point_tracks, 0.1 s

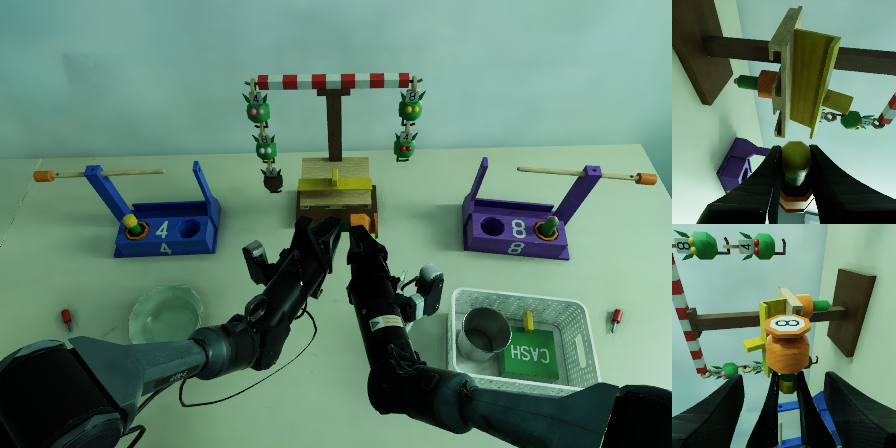R 35 38 665, -18 -69 70, 4 70 71, 63. L -8 10 702, 46 -65 61, -5 -71 -71, 22. Camera 766, -2 -56 -83
0: (379.5, 316.2, 0.581)
1: (359.3, 230.3, 0.636)
2: (359.6, 266.7, 0.694)
10: (291.9, 285.3, 0.629)
11: (330.3, 220.9, 0.687)
12: (331.9, 239.1, 0.717)

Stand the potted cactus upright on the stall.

0: (383.1, 321.9, 0.577)
1: (363.4, 235.0, 0.633)
2: (363.7, 271.9, 0.692)
10: (291.9, 285.6, 0.629)
11: (330.4, 223.3, 0.691)
12: (331.6, 237.0, 0.713)
